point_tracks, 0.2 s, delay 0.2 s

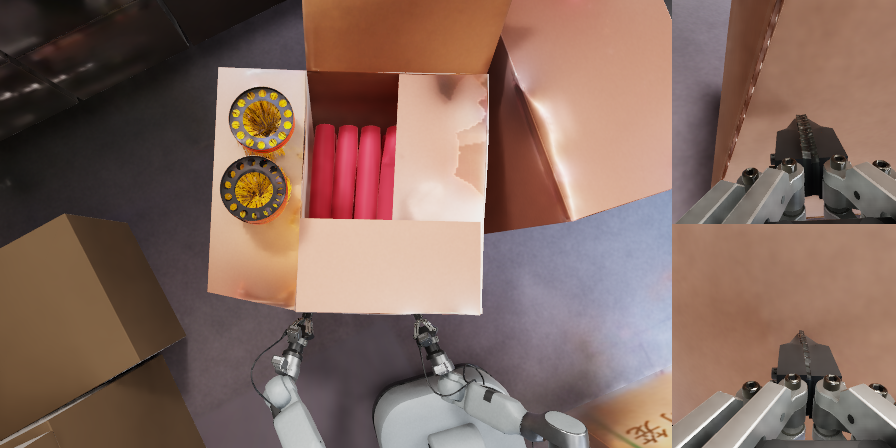R 287 304 1375, -34 -86 37, 85 -45 -28, 0. L -88 286 1306, 29 -78 56, 92 8 -38, 0. Camera 1794, 0 -8 -100
0: (427.6, 337.8, 1.330)
1: (411.2, 307.1, 1.378)
2: (416.1, 305.0, 1.372)
10: (299.3, 337.7, 1.240)
11: (313.7, 305.8, 1.303)
12: (308.5, 304.8, 1.310)

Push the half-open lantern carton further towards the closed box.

0: (431.0, 333.8, 1.333)
1: (414.5, 303.3, 1.381)
2: (419.4, 301.2, 1.375)
10: (300.9, 335.0, 1.235)
11: (315.2, 303.2, 1.299)
12: (310.0, 302.3, 1.307)
